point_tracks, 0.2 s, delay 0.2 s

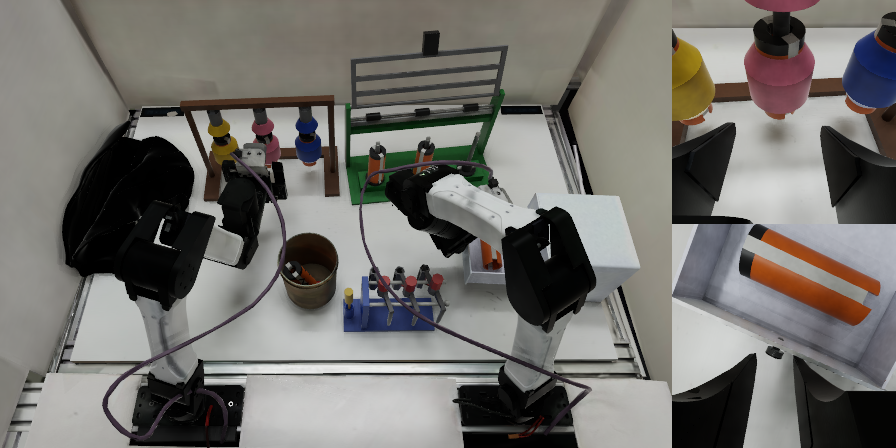R 252 36 983, 66 17 73, 35 79 -50, 30. L -165 -122 1074, 7 -80 59, 100 4 -6, 73. Camera 954, -2 -52 -85
0: (428.1, 232.3, 0.896)
1: (452.8, 231.6, 0.996)
2: (464.4, 251.1, 0.971)
10: (253.6, 211.9, 1.004)
11: (283.3, 170.6, 1.072)
12: (242.3, 169.0, 1.077)

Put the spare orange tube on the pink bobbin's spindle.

0: (419.8, 229.1, 0.864)
1: (439.5, 228.6, 0.971)
2: (453.5, 247.5, 0.948)
10: (253.5, 212.0, 1.004)
11: (283.2, 170.7, 1.072)
12: (242.2, 169.1, 1.077)
